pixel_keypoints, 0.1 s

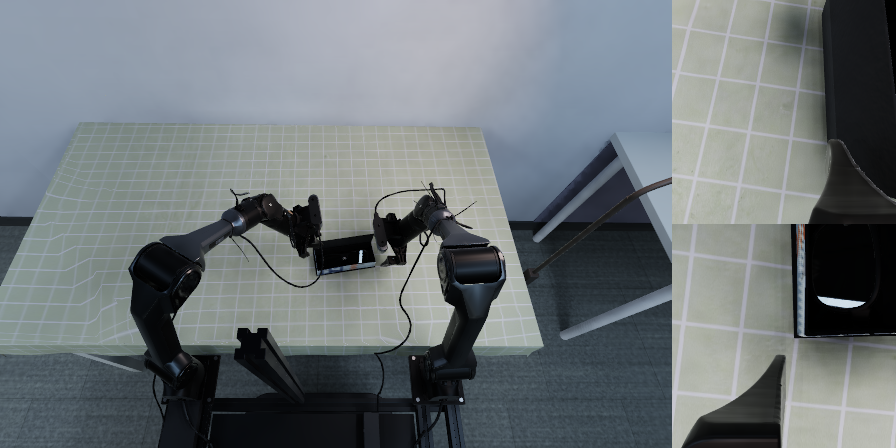R 128 70 1014, -41 46 79, -14 -89 44, 84. L -50 42 972, 54 35 77, 16 85 -50, 25. Camera 957, 2 -50 -87

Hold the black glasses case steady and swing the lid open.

R575501475555559476547504480 L452496513481527515479509510
